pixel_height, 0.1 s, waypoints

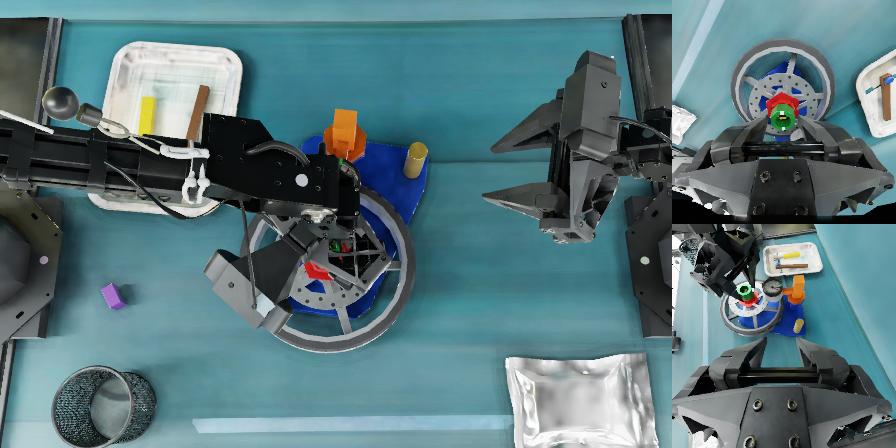R 170 595 232, -73 67 16, 22 0 98, 51. L -16 665 164, -1 100 0, -75 -1 66, 51. Camera 775, -1 96 28, 100 1 0

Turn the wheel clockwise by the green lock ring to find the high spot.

R498171181501501500501 L326248114500499499501
